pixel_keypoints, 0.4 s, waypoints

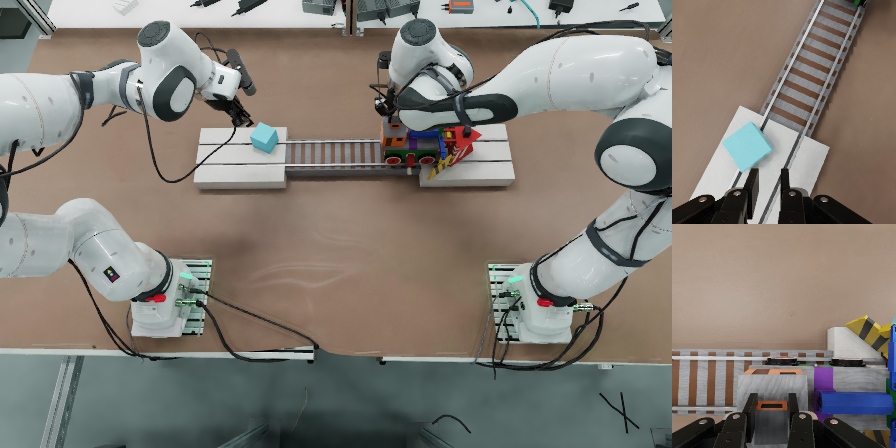R 168 -300 1120, 2 22 97, 100 -2 -1, 29. L -241 -283 1071, 30 22 93, 42 84 -33, 21. Camera 1157, -2 -36 -93

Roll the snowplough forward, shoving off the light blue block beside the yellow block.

R595313494579348494594346494 L386310500413350501409337499
